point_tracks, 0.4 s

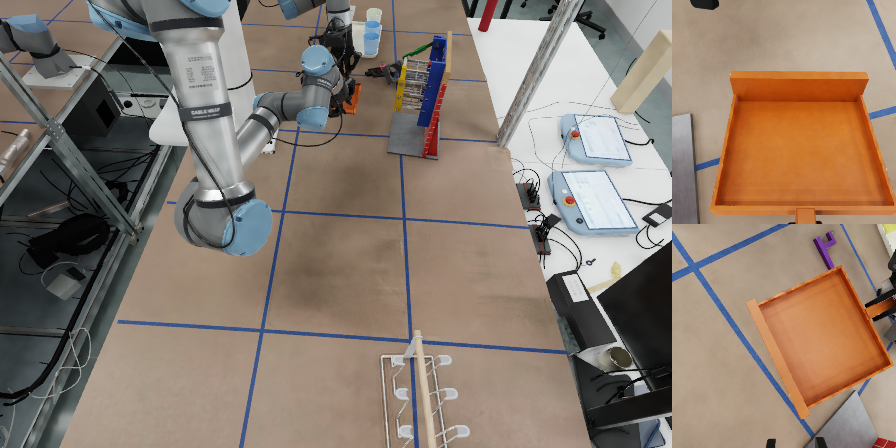R 31 -383 1199, 25 6 97, 58 -81 -10, 30. L 34 -529 1327, 11 73 67, -93 -17 33, 14. Camera 972, 1 -58 -82
0: (336.3, 91.9, 1.083)
1: (341.1, 113.2, 1.202)
2: (350.0, 100.3, 1.197)
10: (342.0, 42.3, 1.246)
11: (340.9, 77.4, 1.332)
12: (349.7, 77.8, 1.321)

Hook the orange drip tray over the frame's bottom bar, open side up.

0: (341.3, 104.8, 1.023)
1: (350.9, 114.6, 1.141)
2: (366.2, 110.2, 1.117)
10: (350.9, 52.1, 1.307)
11: (357.6, 84.8, 1.386)
12: (362.4, 82.7, 1.385)
